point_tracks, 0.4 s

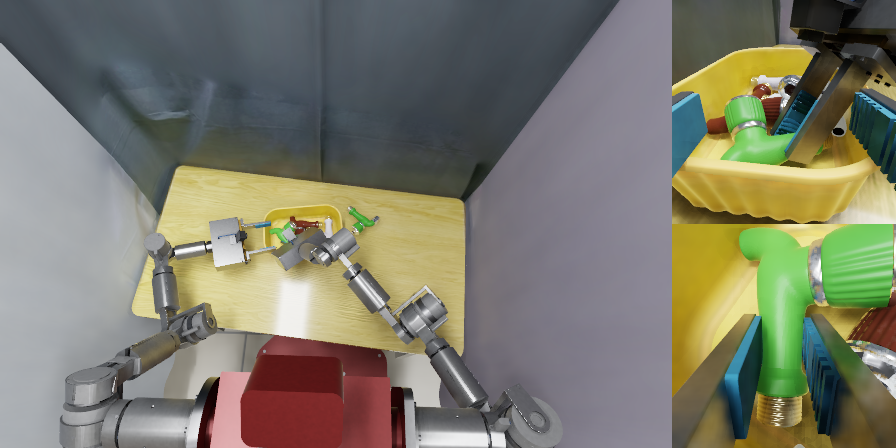R -152 57 1167, -40 -8 91, 79 -53 30, 20. L -201 37 1124, 96 -17 22, 25 89 -38, 74. Camera 1124, 1 -39 -92
0: (299.3, 247.5, 1.057)
1: (282.1, 245.6, 1.161)
2: (292.7, 238.6, 1.173)
10: (228.4, 243.7, 1.097)
11: (272.0, 250.7, 1.106)
12: (266.4, 222.4, 1.141)

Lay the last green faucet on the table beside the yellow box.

0: (299.9, 246.4, 1.046)
1: (285.2, 242.8, 1.153)
2: (290.5, 239.3, 1.159)
10: (228.1, 244.0, 1.098)
11: (271.6, 251.7, 1.111)
12: (266.2, 223.4, 1.145)
